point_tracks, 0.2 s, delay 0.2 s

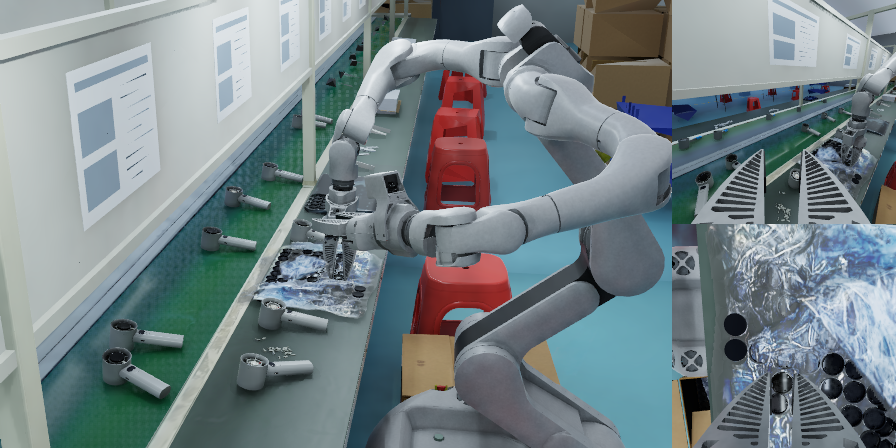R 7 133 2096, -4 94 35, -99 -10 14, 28. L -12 -5 1488, -58 -6 81, 81 -20 56, 46. Camera 865, 0 -94 -34
0: (340.7, 232.1, 2.054)
1: (347.8, 275.9, 2.092)
2: (329.6, 274.0, 2.099)
10: (369.0, 225.7, 1.390)
11: (343.7, 218.0, 1.506)
12: (315.0, 225.0, 1.470)

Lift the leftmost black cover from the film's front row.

0: (340.0, 214.5, 2.038)
1: (346.3, 259.0, 2.077)
2: (329.4, 257.2, 2.083)
10: (369.0, 225.7, 1.390)
11: (343.7, 218.0, 1.506)
12: (314.9, 225.1, 1.470)
